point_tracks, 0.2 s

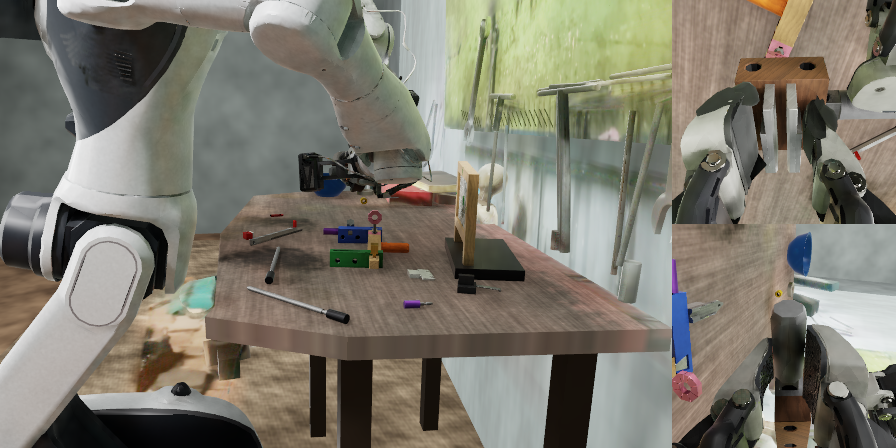R 16 -106 1155, -35 5 94, -6 -100 3, 19. L 79 -136 1182, 7 100 -6, -93 5 -36, 25. Camera 336, 0 -97 -24
0: (368.2, 161.9, 1.042)
1: (344.9, 180.6, 1.154)
2: (343.6, 161.3, 1.155)
10: (370.3, 99.7, 1.189)
11: (364.7, 157.4, 1.174)
12: (384.6, 157.3, 1.190)

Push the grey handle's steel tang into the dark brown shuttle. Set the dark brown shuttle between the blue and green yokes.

0: (371.5, 161.9, 1.045)
1: (347.6, 175.7, 1.157)
2: (346.9, 165.7, 1.158)
10: (370.2, 99.7, 1.189)
11: (370.1, 157.4, 1.178)
12: (379.0, 157.4, 1.185)
